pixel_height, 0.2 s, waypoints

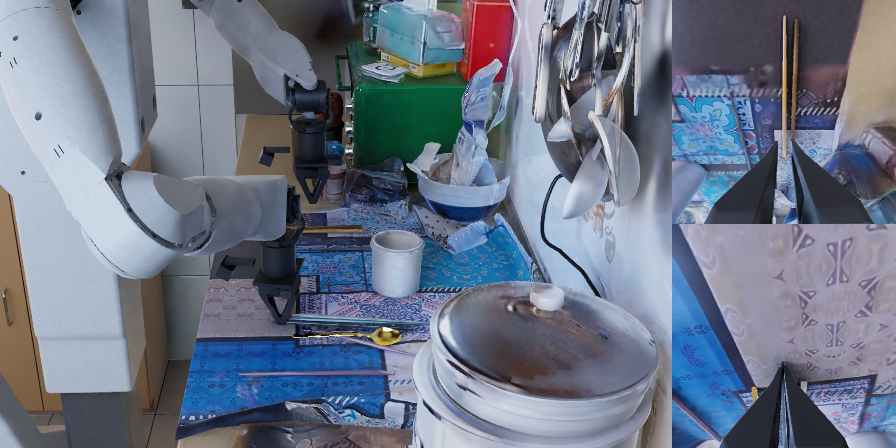R -94 796 1353, 0 100 -2, 16 2 99, 3. L -48 727 1717, 0 100 0, -2 0 100, 15. Camera 809, 0 42 91, 100 0 0

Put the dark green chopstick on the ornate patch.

R278302039502499501497 L312197082500500500499
